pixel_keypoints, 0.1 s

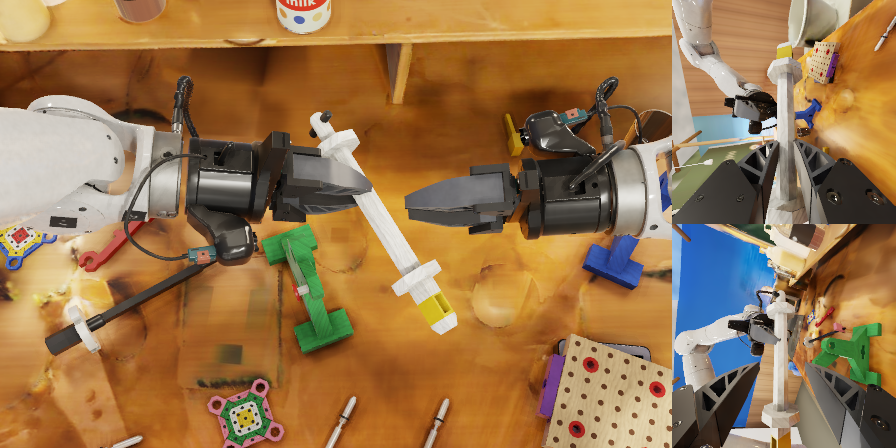R 83 -9 565, -98 7 17, 18 17 97, 56. L 22 -31 577, 96 7 25, -26 41 88, 21. Camera 784, 0 -42 -91

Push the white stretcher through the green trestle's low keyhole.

R715474499579478515583495487 L396434500520458484526444517
